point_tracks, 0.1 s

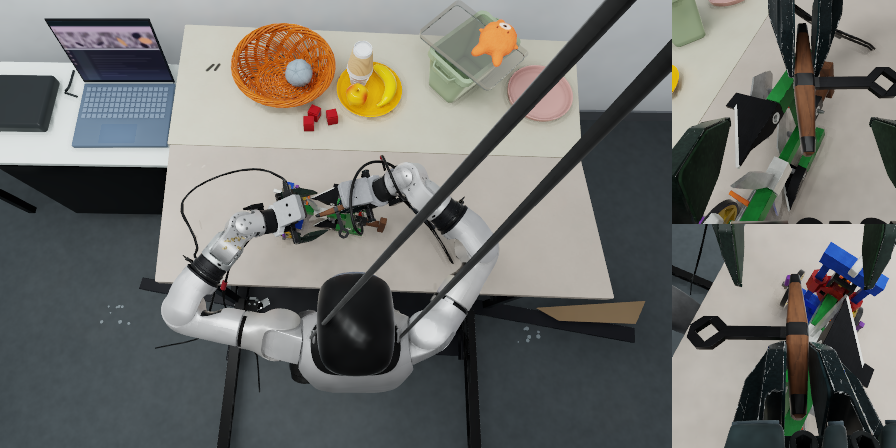R 16 -36 899, -70 29 65, -28 -95 13, 12. L -39 -25 896, 85 -18 50, 27 95 -13, 80. Camera 1046, 1 -31 -95
0: (386.8, 187.5, 0.821)
1: (345.5, 214.1, 0.897)
2: (341.3, 200.0, 0.902)
10: (265.3, 222.0, 0.836)
11: (324.0, 234.6, 0.890)
12: (311.4, 190.1, 0.903)

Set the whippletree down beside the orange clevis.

0: (386.8, 187.6, 0.821)
1: (344.7, 211.5, 0.898)
2: (342.1, 202.6, 0.901)
10: (266.3, 222.8, 0.836)
11: (322.4, 226.2, 0.891)
12: (314.9, 199.8, 0.899)
